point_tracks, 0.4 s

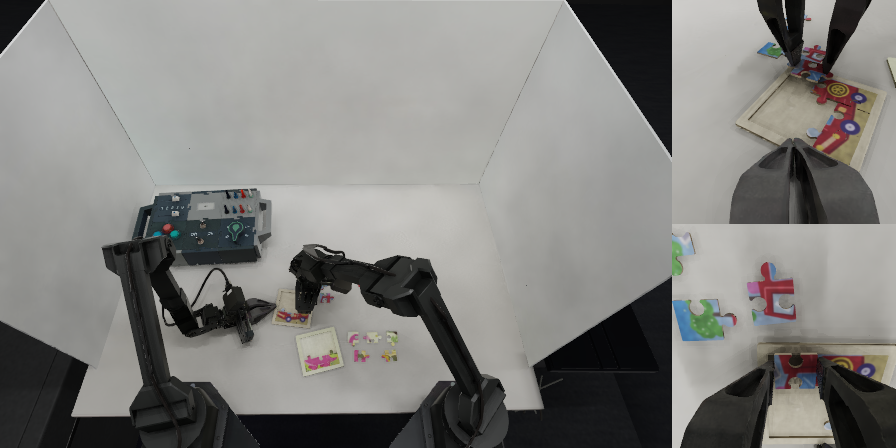R -75 206 1060, -1 58 81, -8 81 -58, 27. L -178 229 1056, 84 -10 53, 41 76 -51, 0. Camera 1018, 2 -56 -83
0: (306.3, 278.1, 0.962)
1: (309.8, 290.5, 1.074)
2: (307.7, 306.2, 1.047)
10: (228.8, 316.8, 0.992)
11: (272.9, 310.0, 1.051)
12: (270.6, 303.7, 1.061)

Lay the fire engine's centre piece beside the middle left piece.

0: (328.4, 274.1, 0.959)
1: (328.7, 287.6, 1.069)
2: (328.1, 301.1, 1.046)
10: (229.7, 319.2, 0.995)
11: (273.3, 313.5, 1.057)
12: (270.9, 307.3, 1.067)
